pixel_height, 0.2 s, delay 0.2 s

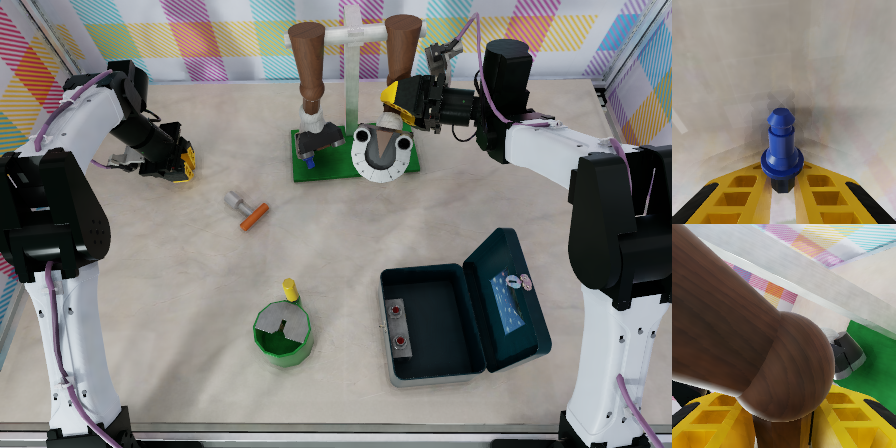R 76 525 528, -95 13 28, 24 89 39, 29. L -308 685 512, 29 95 13, 6 -15 99, 12. Camera 701, -2 87 49, 100 2 0

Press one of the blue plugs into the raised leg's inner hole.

R389101176500500500471 L175186039499547499492
